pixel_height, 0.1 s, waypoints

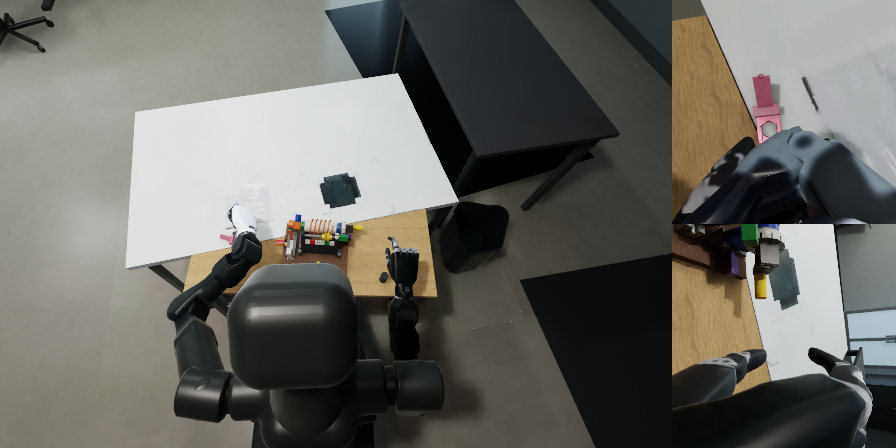R 179 960 442, -36 44 82, 8 -86 50, 33, tips -23 104 165, -24 157 181, -27 98 112, -46 102 113, -63 103 107. L -324 1027 539, -38 92 8, 19 -1 98, 47, tips 47 102 159, 50 171 163, 42 111 103, 62 113 95, 77 117 89. Camera 1125, 1 88 47, 100 -2 0

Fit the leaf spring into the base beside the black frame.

R388245165500501500506t500501500i500500500 L234233069503488530496t500501500i500500500m500500500r500500500
